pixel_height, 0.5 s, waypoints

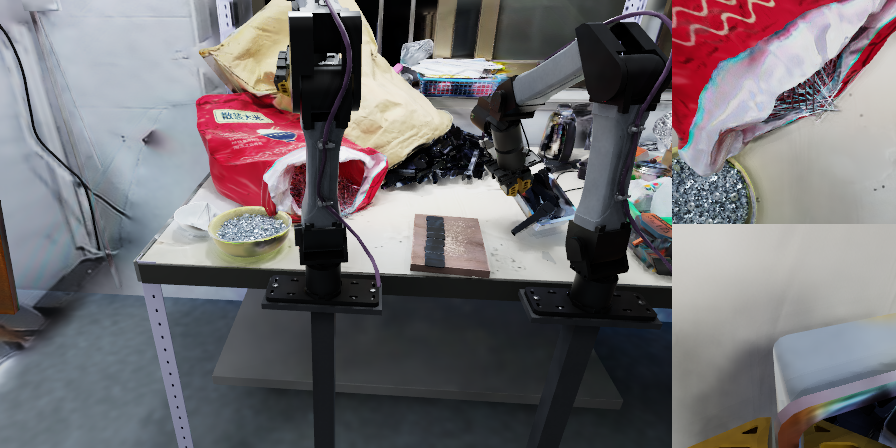R 414 432 976, 37 89 26, 91 -41 9, 6. L -42 209 960, 3 89 46, 100 1 -8, 93. Camera 521, 0 47 88, 100 0 0

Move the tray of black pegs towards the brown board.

R463176080500493499495 L315092313
